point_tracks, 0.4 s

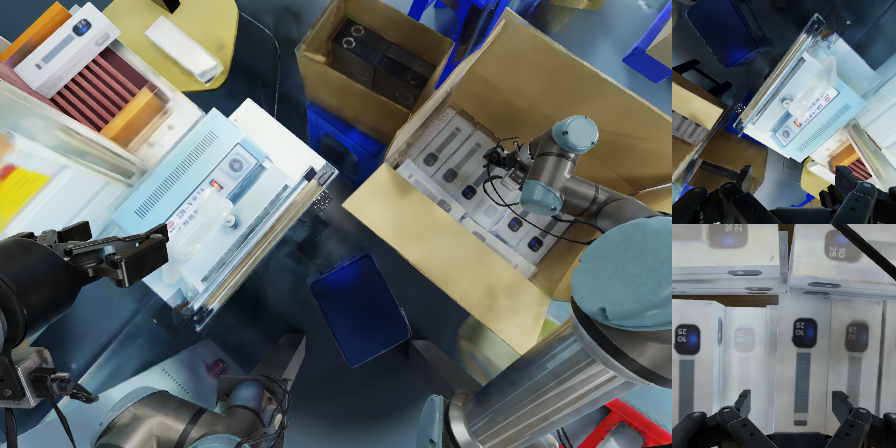R 472 -142 927, 1 10 99, -76 -65 7, 88. L -246 8 374, 4 -32 95, -100 -3 3, 88. Camera 780, -2 -14 -99
0: (521.6, 163.1, 0.808)
1: (512.7, 187.1, 0.923)
2: (483.4, 163.6, 0.931)
10: (29.7, 280.3, 0.260)
11: (82.5, 228.8, 0.376)
12: (172.0, 232.0, 0.372)

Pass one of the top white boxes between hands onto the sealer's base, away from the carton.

0: (507.4, 168.9, 0.850)
1: (500.9, 192.5, 0.964)
2: (473.3, 169.2, 0.975)
